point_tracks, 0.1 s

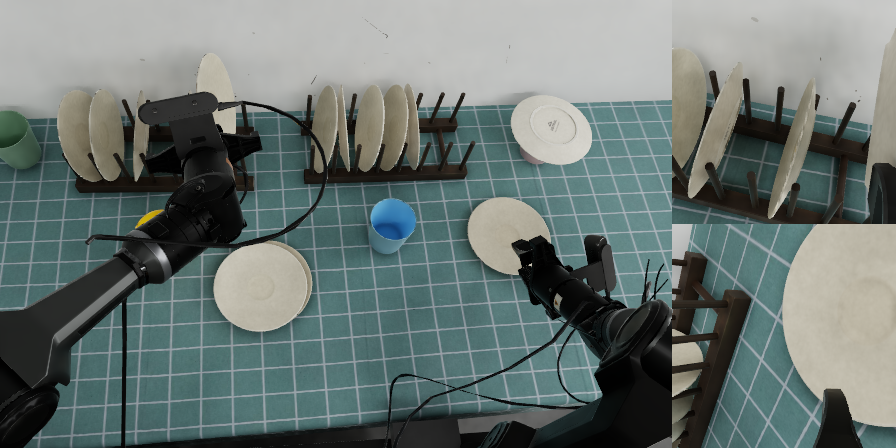R 312 58 929, -20 -37 91, 34 84 42, 47. L -183 -130 776, -21 -53 82, 97 -22 11, 4. Camera 910, 9 -42 -90
0: (565.8, 294.2, 0.821)
1: (520.4, 242.3, 0.915)
2: (528.3, 275.1, 0.943)
10: (205.5, 168.5, 0.677)
11: (212.0, 128.1, 0.777)
12: (195.0, 131.6, 0.775)

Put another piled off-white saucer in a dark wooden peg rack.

0: (567.8, 306.9, 0.824)
1: (524.8, 253.0, 0.919)
2: (527.5, 287.4, 0.946)
10: (207.7, 163.5, 0.683)
11: (202.8, 121.7, 0.778)
12: (188.3, 124.4, 0.773)
